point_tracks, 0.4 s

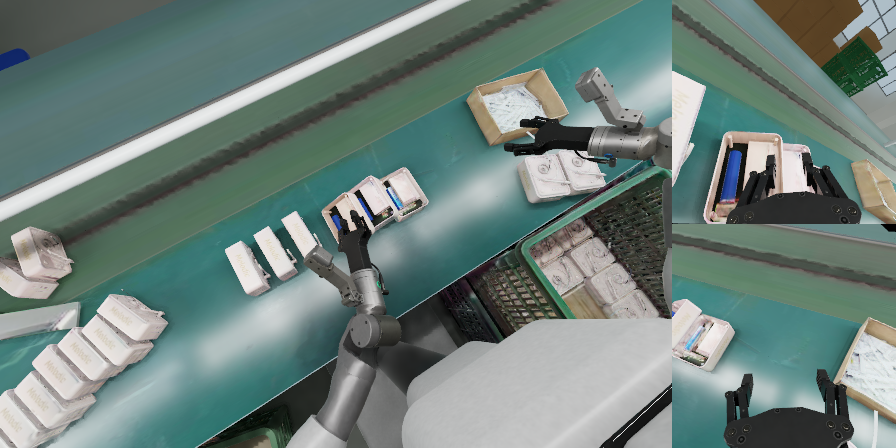R 410 -201 705, -64 -26 72, 61 -75 27, 72. L 30 -11 717, -17 -83 54, 59 -52 -61, 30. Camera 815, 0 -30 -95
0: (581.5, 138.7, 0.619)
1: (507.9, 149.1, 0.693)
2: (526.5, 121.6, 0.718)
10: (360.2, 266.3, 0.653)
11: (355.8, 213.4, 0.701)
12: (342.3, 224.9, 0.732)

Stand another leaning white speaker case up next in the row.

10: (372.4, 264.3, 0.672)
11: (366.1, 215.5, 0.732)
12: (350.4, 226.7, 0.754)
